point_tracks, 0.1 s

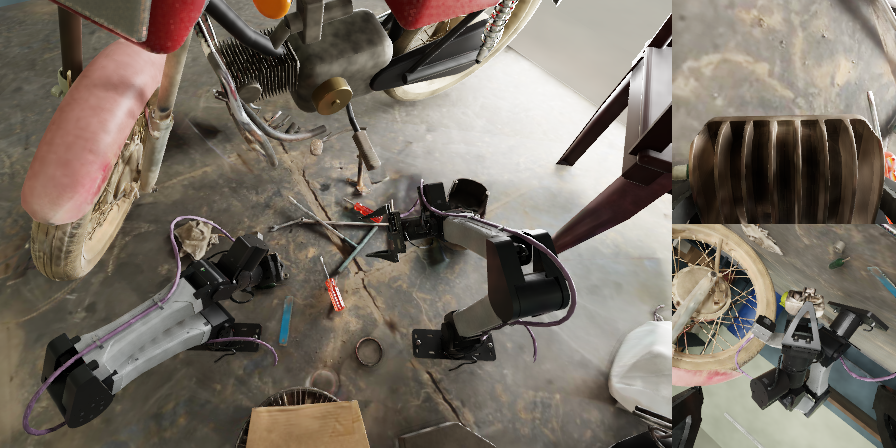R 79 31 843, -97 17 19, 19 98 8, 89. L -175 119 874, 27 1 96, 93 -27 -25, 69. Camera 908, 1 -52 -85
0: (415.6, 228.1, 0.820)
1: (363.4, 215.1, 0.839)
2: (371.4, 257.3, 0.847)
10: (244.5, 275.7, 0.758)
11: (284.1, 265.5, 0.863)
12: (254.1, 273.4, 0.885)

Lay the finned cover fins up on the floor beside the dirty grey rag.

0: (415.4, 226.2, 0.818)
1: (363.0, 213.1, 0.835)
2: (371.1, 255.5, 0.847)
10: (235.2, 267.8, 0.754)
11: (269.6, 267.2, 0.862)
12: (253.1, 271.1, 0.873)
